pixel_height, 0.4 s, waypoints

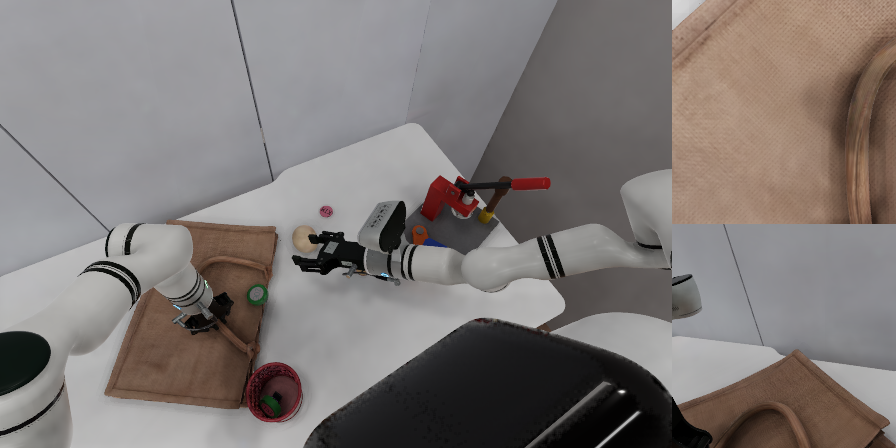R -52 649 326, -83 44 33, 46 22 86, 53. L -231 740 215, 0 100 1, 74 -1 68, 11. Camera 776, 0 86 51, 100 0 0

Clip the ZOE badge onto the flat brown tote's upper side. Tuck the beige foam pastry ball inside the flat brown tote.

R320250099502532471505 L218322033499501500489
